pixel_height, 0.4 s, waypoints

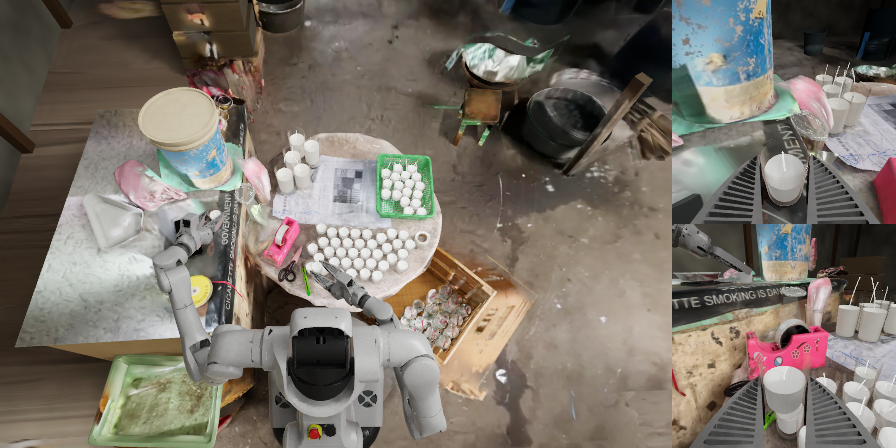R -58 1330 509, -71 31 63, 66 -1 75, 47. L -463 1214 688, 18 50 85, 98 0 -20, 51. Camera 1453, 1 88 47, 100 -1 0

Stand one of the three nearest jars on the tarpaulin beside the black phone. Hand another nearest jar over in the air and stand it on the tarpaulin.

R318268122500500500492 L215215239500500500523
